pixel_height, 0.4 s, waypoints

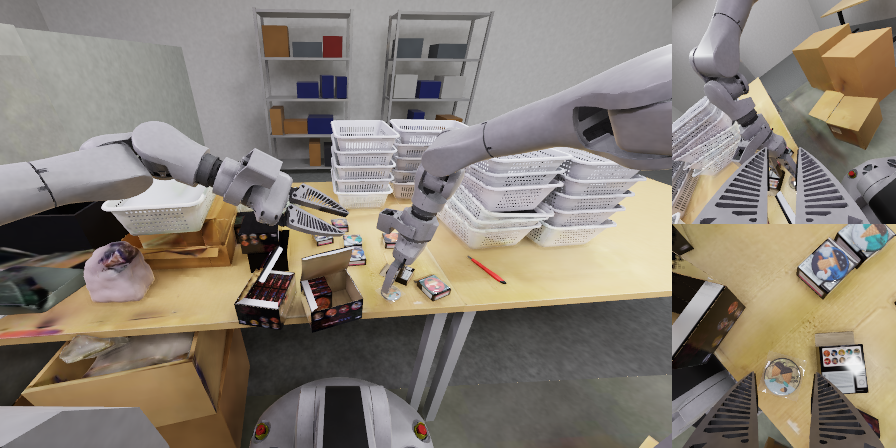R 165 533 582, -15 98 12, 61 0 79, 74. L 7 277 475, 89 45 7, -20 53 -82, 36. Base. Camera 581, 0 51 86, 100 -1 0

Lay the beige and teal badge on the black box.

R391289021499501500497 L339222305500500500499
